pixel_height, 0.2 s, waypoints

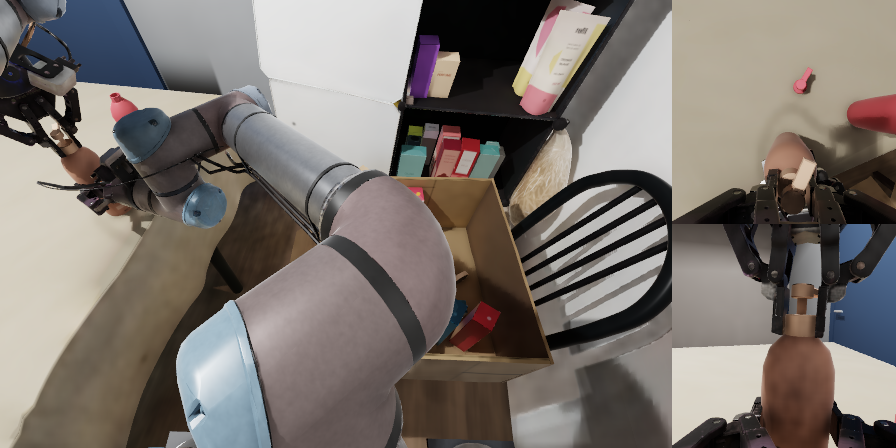R -502 464 444, -90 17 39, 40 0 92, 56. L -501 381 446, -2 100 -4, 59 4 81, 26. Camera 559, -2 82 57, 100 2 0

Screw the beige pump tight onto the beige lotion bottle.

R095177095500500500460 L066145178499547497474
